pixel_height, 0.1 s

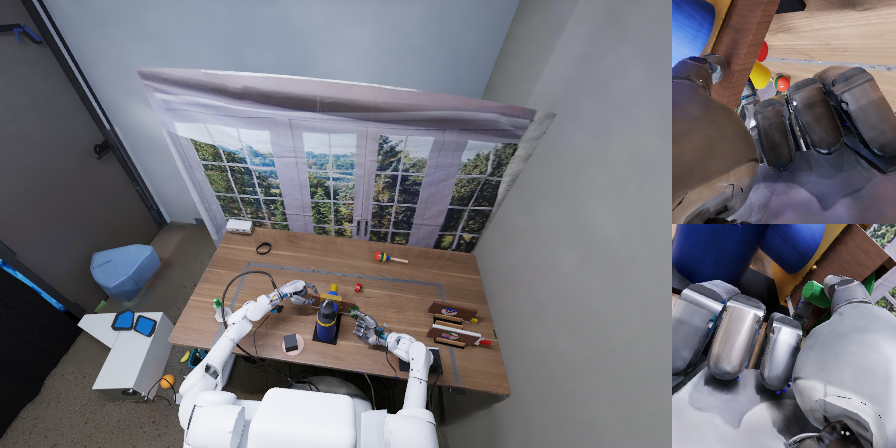R 115 1185 596, -81 -29 51, 31 -95 -5, 14, tips -41 -157 224, -39 -178 224, -17 -148 123, 4 -150 118, 19 -160 112. L -49 1160 650, 75 64 -14, 18 0 98, 9, tips -63 150 220, -64 169 221, -34 144 124, -13 145 122, 3 152 113. Camera 1280, 3 72 69, 100 -4 0

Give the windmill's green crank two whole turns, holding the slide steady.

R350310113502499503486t500500500l500500500 L316298120500500500491t500500500
